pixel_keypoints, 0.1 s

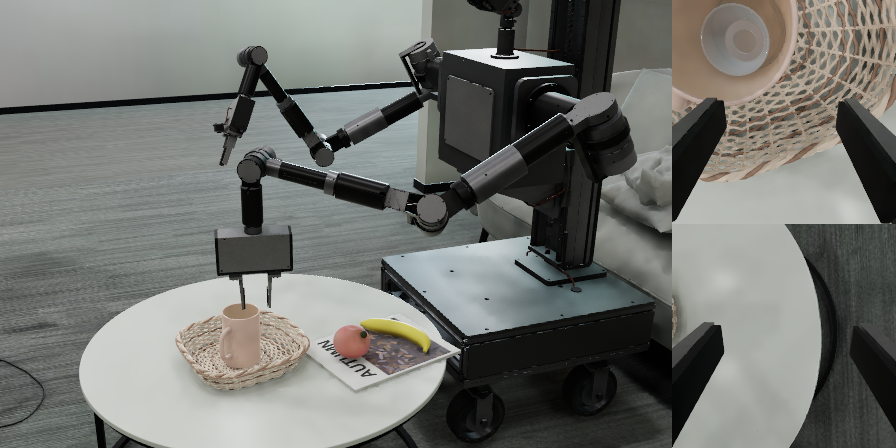R -293 -168 2089, -30 95 -7, -27 -1 96, 50. L -166 162 1653, -1 91 41, 99 -5 13, 45. Camera 878, 0 -94 -34

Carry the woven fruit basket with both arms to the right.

R404343499392405501388408498 L420546495435617502405625495
